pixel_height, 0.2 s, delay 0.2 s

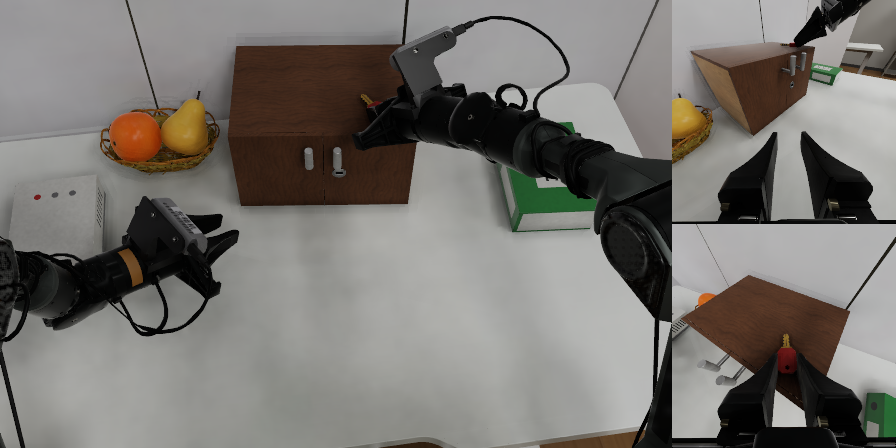R 64 688 653, -44 60 67, 84 1 55, 23. L -151 763 510, 71 33 62, 66 -1 -75, 28. Camera 869, 0 83 56, 100 0 0

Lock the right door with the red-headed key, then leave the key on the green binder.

R380137211503509514477 L222230106500500500501
